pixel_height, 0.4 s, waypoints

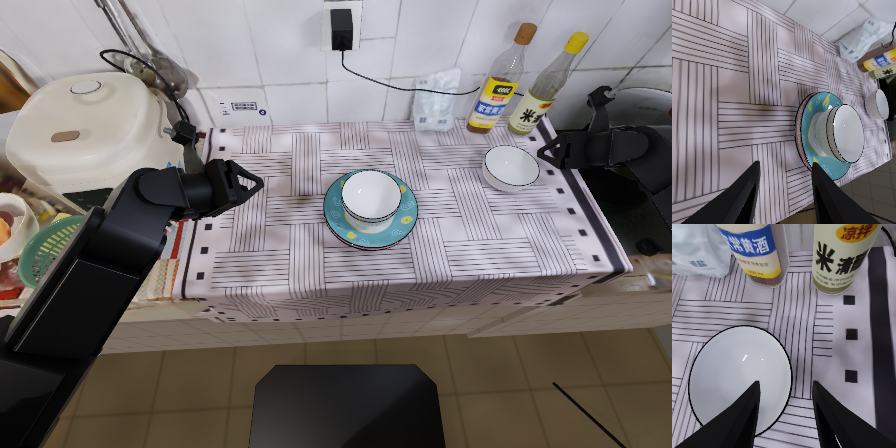R 448 474 438, -22 76 61, 97 15 17, 39. L -149 413 306, 53 63 56, 79 -61 -5, 38. Base. Camera 572, -1 87 49, 100 1 0

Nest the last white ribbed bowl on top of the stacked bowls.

R555157082501502500501 L250187159500500500501 B500500500
